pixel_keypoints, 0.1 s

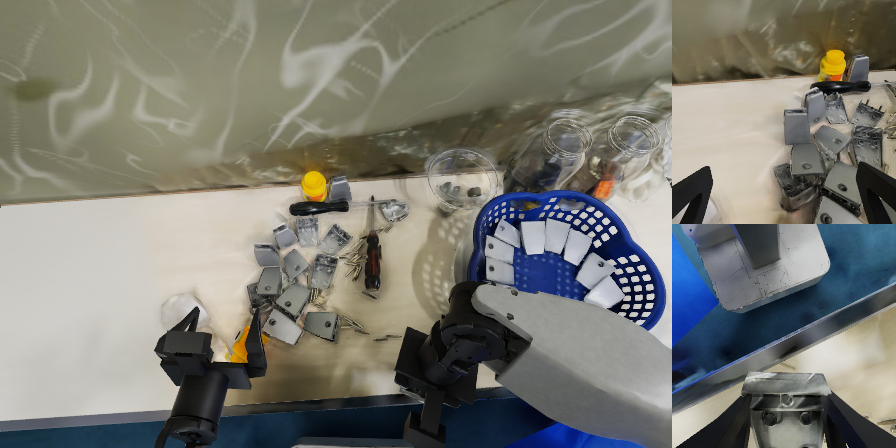R 124 242 540, -12 68 73, -92 -35 17, 42. L -160 134 528, 5 -70 71, 100 4 -4, 89. Camera 677, -2 -41 -91

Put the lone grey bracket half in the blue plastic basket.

R615684486600745491572725486 L365766500
